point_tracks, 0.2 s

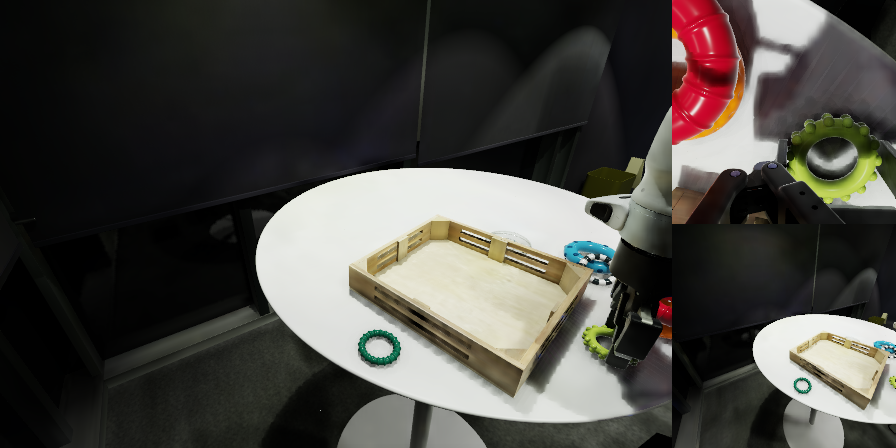R 391 170 458, 5 89 46, -57 40 -72, 67. Camera 396, -4 -88 -48
0: (648.1, 275.2, 0.403)
1: (613.6, 325.9, 0.489)
2: (616.4, 367.2, 0.427)

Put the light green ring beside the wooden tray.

0: (647.1, 275.2, 0.405)
1: (611.5, 332.4, 0.479)
2: (612.2, 354.5, 0.446)
